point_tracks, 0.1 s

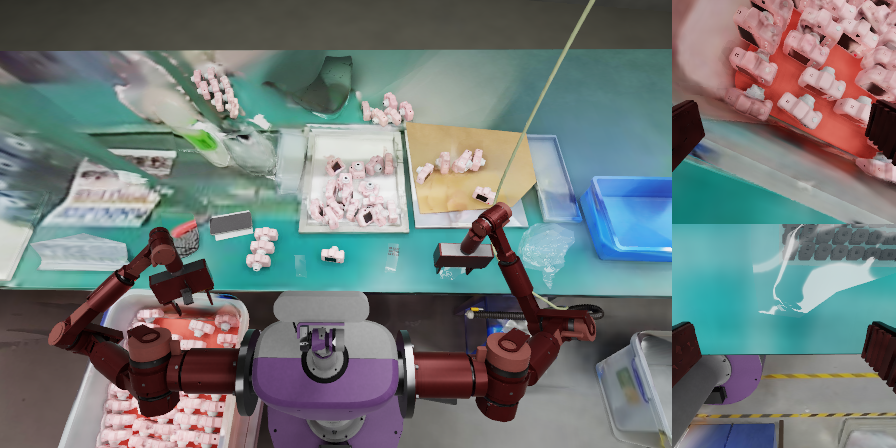R 394 156 1281, 1 50 87, 100 3 -2, 92. L -449 261 1209, 9 77 63, -92 30 -24, 92. Camera 1284, -2 -48 -88
0: (462.8, 255.2, 1.177)
1: (436.0, 269.8, 1.282)
2: (469.4, 270.7, 1.280)
10: (182.2, 280.5, 1.133)
11: (177.3, 312.2, 1.196)
12: (212.7, 299.7, 1.223)

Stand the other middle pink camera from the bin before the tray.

0: (463.2, 254.6, 1.176)
1: (436.4, 269.2, 1.282)
2: (469.9, 270.1, 1.279)
10: (172.9, 288.2, 1.135)
11: (168.6, 315.8, 1.208)
12: (203.4, 312.0, 1.209)
